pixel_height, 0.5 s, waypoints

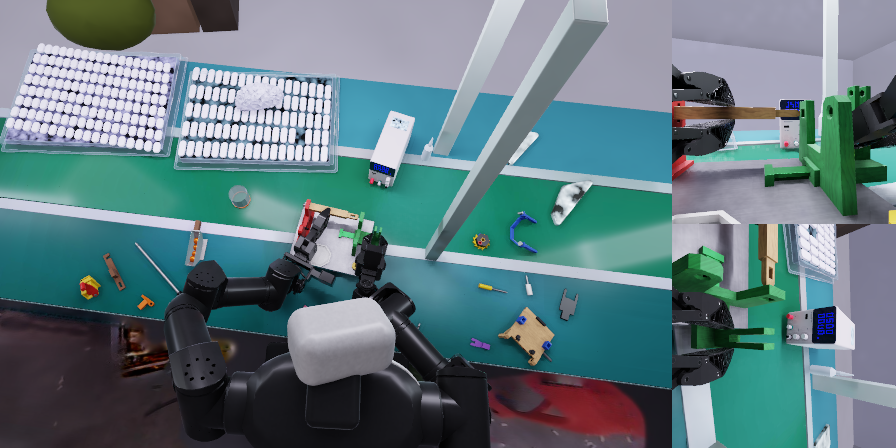R 126 1327 429, 21 51 83, 97 0 -25, 22. L -29 1290 500, 49 0 87, 1 100 0, 16. Camera 1389, 0 94 34, 100 0 0

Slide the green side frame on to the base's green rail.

R374237062501499499478 L328212098500500500484
